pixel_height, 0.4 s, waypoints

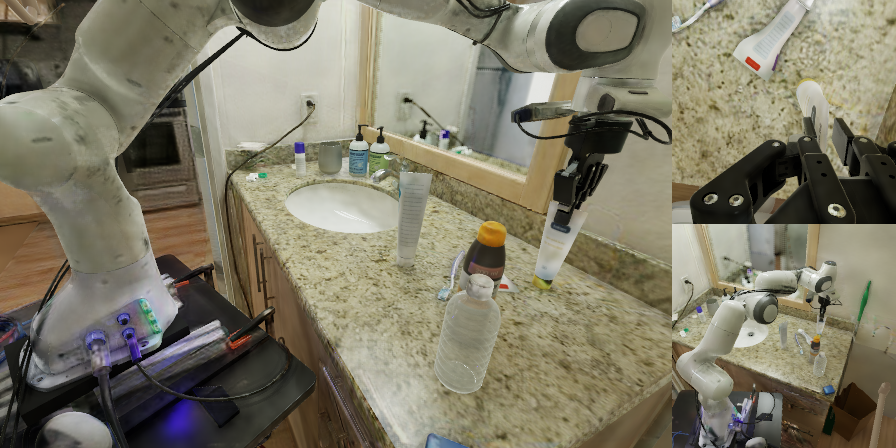R 399 235 515, -2 100 -1, 83 2 56, 21. Camera 382, 1 45 90, 100 -1 0

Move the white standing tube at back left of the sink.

R565212152501499498479
